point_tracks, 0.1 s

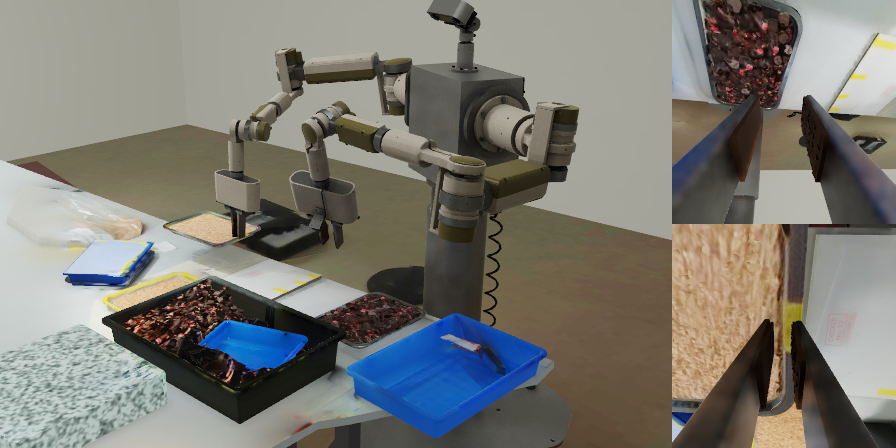R -272 25 2173, -2 93 37, 77 25 -59, 12. L -9 35 1766, 13 74 66, -86 -24 45, 30. Camera 870, 0 -94 -34
0: (237.6, 192.4, 2.128)
1: (234.9, 231.3, 2.182)
2: (242.8, 234.3, 2.163)
10: (324.7, 199.0, 1.687)
11: (322.6, 236.6, 1.777)
12: (341.5, 242.1, 1.755)

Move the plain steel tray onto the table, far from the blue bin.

0: (237.7, 206.8, 2.141)
1: (236.4, 245.6, 2.192)
2: (241.3, 247.6, 2.180)
10: (324.6, 199.0, 1.687)
11: (322.5, 236.5, 1.777)
12: (341.5, 242.1, 1.755)
